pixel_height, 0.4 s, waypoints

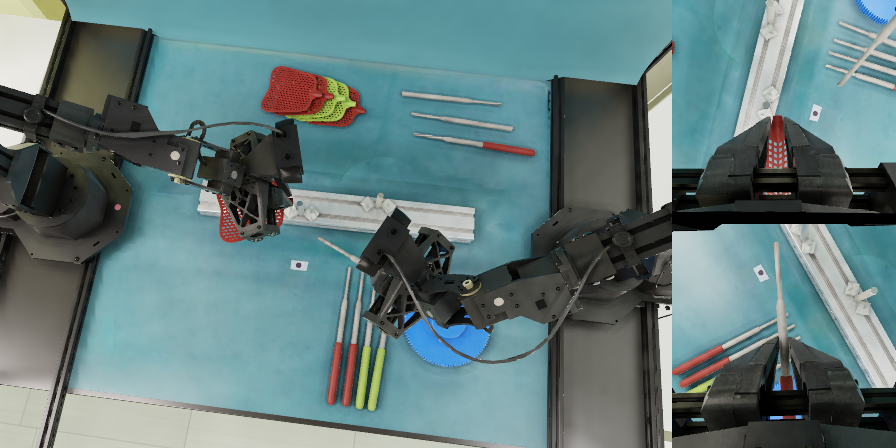R 74 738 146, -46 82 33, 56 -2 82, 8. L -66 736 261, 53 85 6, 15 -2 -99, 8. Camera 897, 1 96 29, 100 -1 0

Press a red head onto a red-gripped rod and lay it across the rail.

R386256164500487501492 L295213168503498501492
